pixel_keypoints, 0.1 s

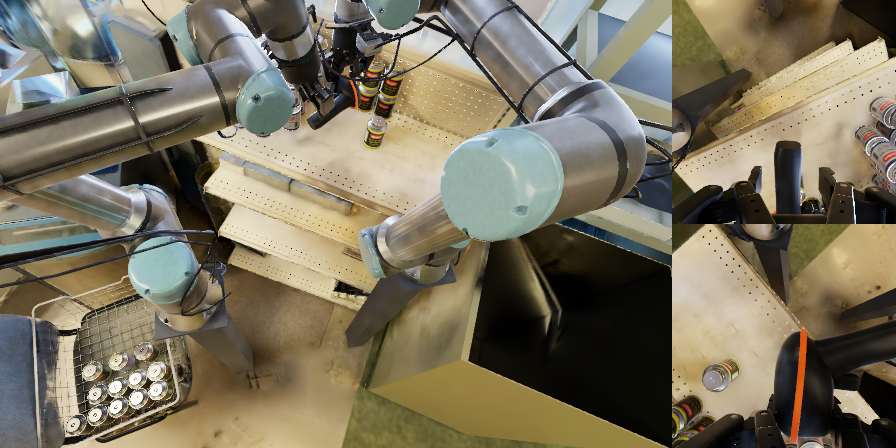R 16 -333 839, -12 48 87, -88 35 -32, 44. L -46 -254 743, 15 27 95, -65 -70 30, 57. Camera 876, 11 -48 -87

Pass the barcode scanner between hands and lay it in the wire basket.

R513224499513291494499296503 L466267508469311506490340508
